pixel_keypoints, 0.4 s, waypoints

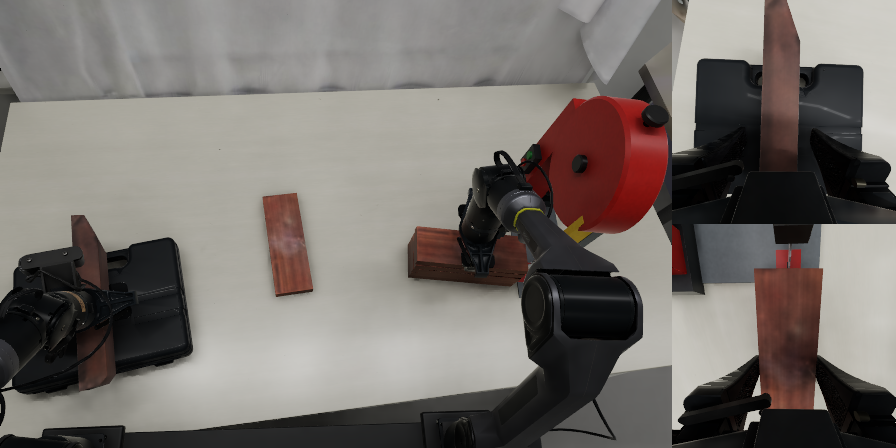R 250 44 884, 6 46 89, -6 89 -45, 70. L -392 132 764, -20 11 97, 96 -18 22, 84. Camera 869, 10 -44 -89

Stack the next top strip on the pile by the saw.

R647490501632494508636581492 L232630500279616494235629506
